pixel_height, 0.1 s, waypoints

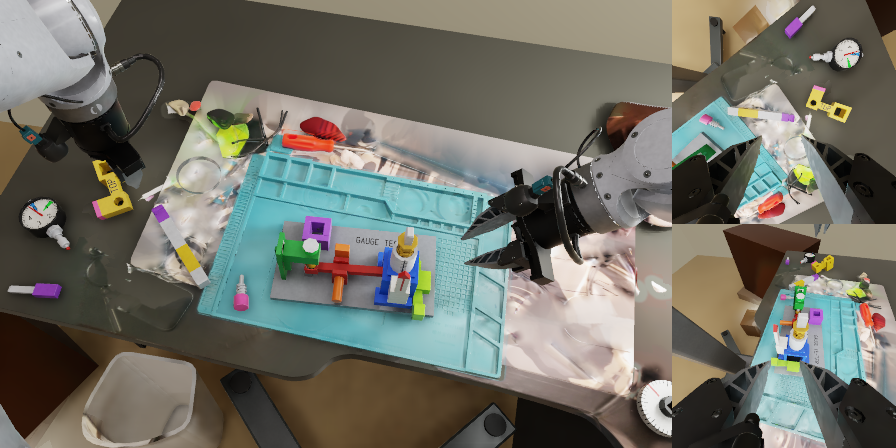R 172 606 294, -66 75 1, 1 -1 100, 33. L -291 621 423, 0 100 -1, -68 1 74, 46. Camera 790, 0 88 48, 100 0 0

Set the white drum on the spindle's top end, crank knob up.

R495266174502493492506 L130171169500500500501
